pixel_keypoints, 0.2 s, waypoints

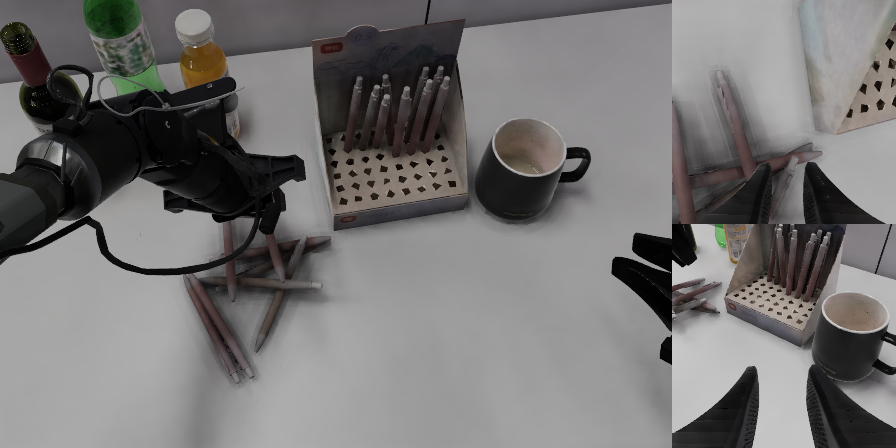R 264 30 591, -66 -39 64, 70 -61 36, 25. L -73 -23 710, 38 21 90, 92 -21 -33, 17. Camera 697, 0 -50 -87

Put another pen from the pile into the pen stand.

R901651499788573501813530498 L314378527387471514359485503
